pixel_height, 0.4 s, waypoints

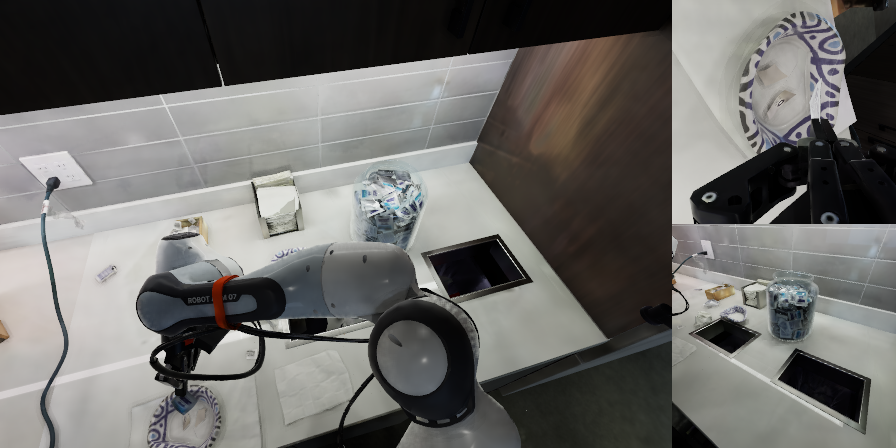R -331 748 126, -10 77 -63, -14 -64 -76, 1. Camera 855, 0 79 61, 100 0 0

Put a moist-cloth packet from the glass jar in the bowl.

R183392098503501501499
